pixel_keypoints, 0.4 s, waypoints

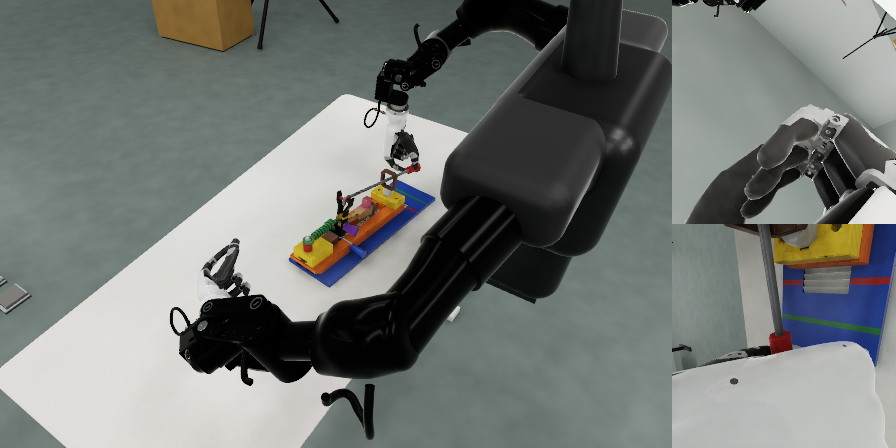R 194 -135 1341, 45 89 6, -56 23 80, 16, tips -36 127 219, -31 160 204, -40 120 158, -60 125 150, -80 130 142. L -182 35 934, 12 -86 50, -59 34 73, 28, tips 36 123 222, 32 167 207, 41 123 159, 61 128 151, 82 134 144. Camera 841, 0 -76 -65

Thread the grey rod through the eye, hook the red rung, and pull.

R550360487574423492569427483t500500500i500500500l500500500 L382625500390537502404522498t500501500i500500500
